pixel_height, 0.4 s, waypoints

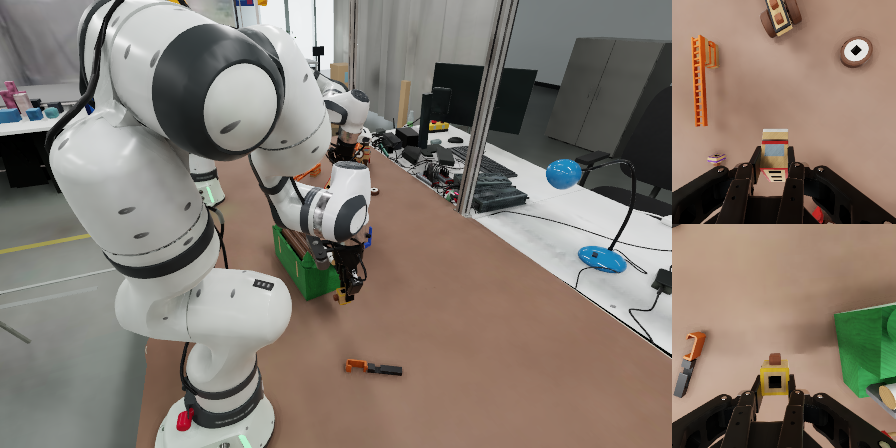R 28 613 642, 0 100 0, -33 0 94, 32. L 9 565 1314, -20 93 31, 82 33 -46, 32. Camera 716, 0 53 85, 100 0 0

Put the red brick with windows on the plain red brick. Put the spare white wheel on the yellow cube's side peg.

R347292103500500500469 L330173142539475462468
